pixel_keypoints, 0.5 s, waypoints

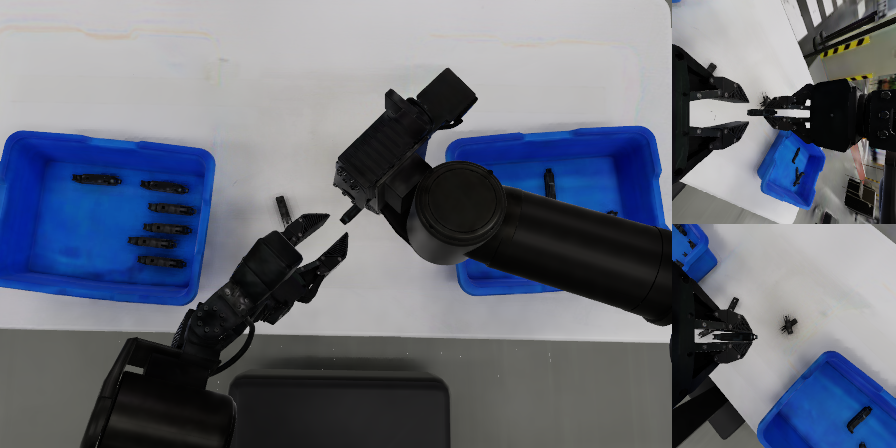R 45 -39 741, 0 14 99, 71 70 -10, 14. L -8 11 728, 56 -46 69, 70 70 -10, 31. Camera 851, 0 -14 -99

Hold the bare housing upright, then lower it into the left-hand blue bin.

R538429500527451499537466501 L453565521518521521490479520
